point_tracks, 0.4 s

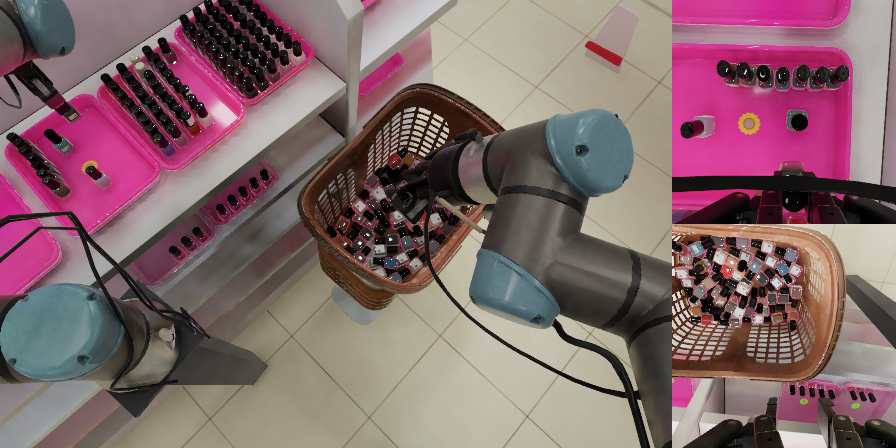R 100 -58 651, -40 2 92, -60 75 -27, 37. L -494 -215 763, 0 35 94, -71 -66 25, 19. Camera 750, -1 -35 -94
0: (453.1, 176.7, 0.541)
1: (412.3, 172.5, 0.659)
2: (391.2, 199.7, 0.644)
10: (9.6, 54.2, 0.651)
11: (51.7, 96.5, 0.768)
12: (63.9, 109.4, 0.759)

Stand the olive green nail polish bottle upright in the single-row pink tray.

0: (453.1, 176.6, 0.541)
1: (412.4, 172.4, 0.659)
2: (391.1, 199.7, 0.644)
10: (33.7, 78.9, 0.702)
11: (72.5, 118.0, 0.817)
12: (78.5, 124.4, 0.812)
